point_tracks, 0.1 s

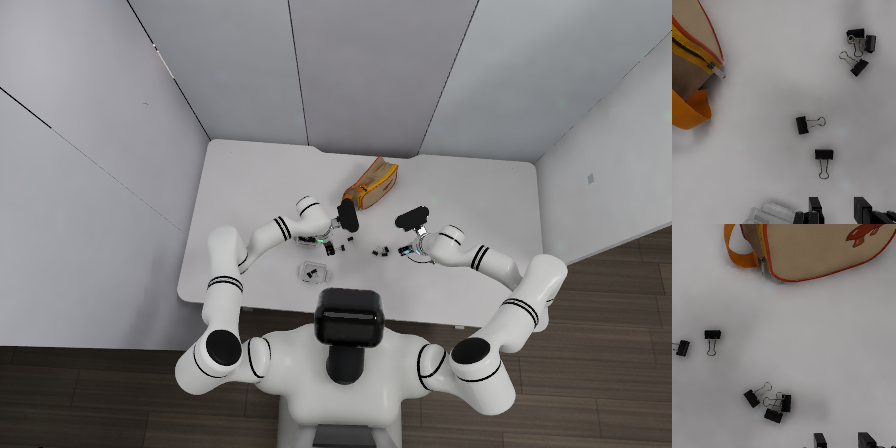R 227 74 1238, -10 10 99, 90 -41 13, 31. L -18 68 1250, 12 29 95, 24 92 -31, 31. Camera 1276, 0 -32 -95
0: (419.4, 245.7, 1.120)
1: (400.5, 250.8, 1.235)
2: (414.6, 244.1, 1.242)
10: (324.8, 235.5, 1.137)
11: (332.3, 252.9, 1.242)
12: (328.5, 237.9, 1.258)

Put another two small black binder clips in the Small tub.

0: (420.0, 245.5, 1.120)
1: (400.9, 250.7, 1.235)
2: (415.3, 243.9, 1.242)
10: (325.4, 235.5, 1.138)
11: (333.0, 253.1, 1.243)
12: (329.1, 237.8, 1.260)
